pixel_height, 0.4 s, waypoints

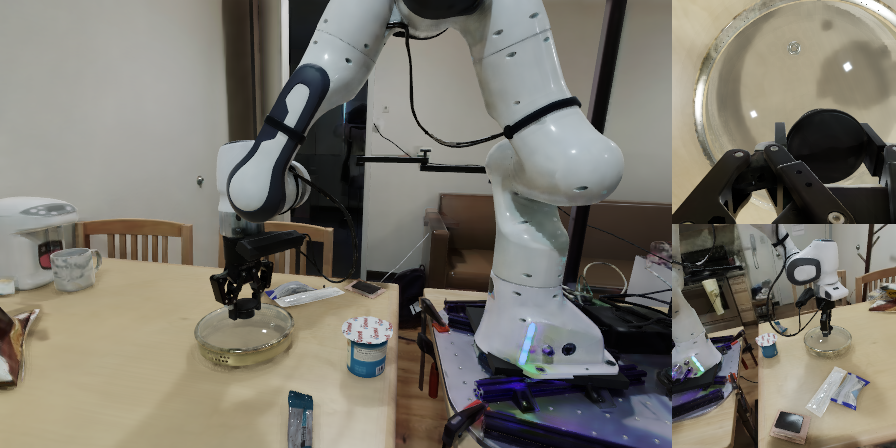R -186 346 662, -1 100 -1, -62 -1 -78, 55. Camera 420, 0 23 97, 100 -2 0

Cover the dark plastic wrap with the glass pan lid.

R247298103500500499459
